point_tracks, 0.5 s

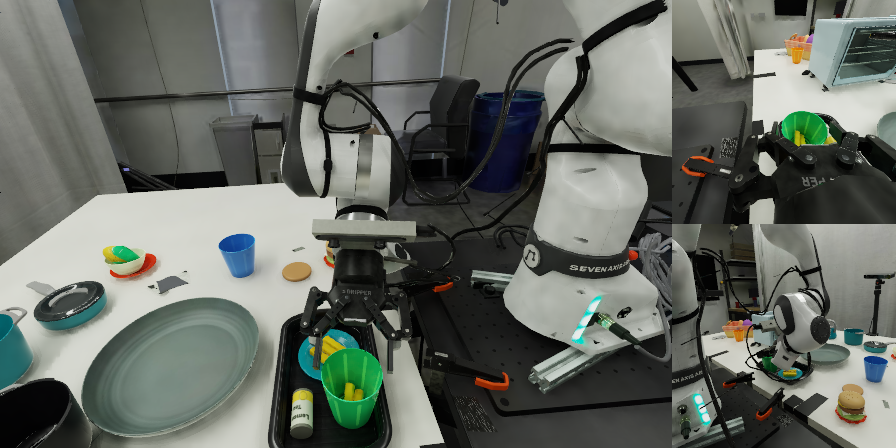R 21 186 417, -9 83 -55, -99 -3 13, 88. Camera 449, -4 -88 -48
0: (358.0, 283.0, 0.484)
1: (395.6, 374.1, 0.410)
2: (311.1, 367.0, 0.424)

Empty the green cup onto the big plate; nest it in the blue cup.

0: (357.1, 290.2, 0.473)
1: (393.7, 386.0, 0.401)
2: (307.6, 376.7, 0.416)
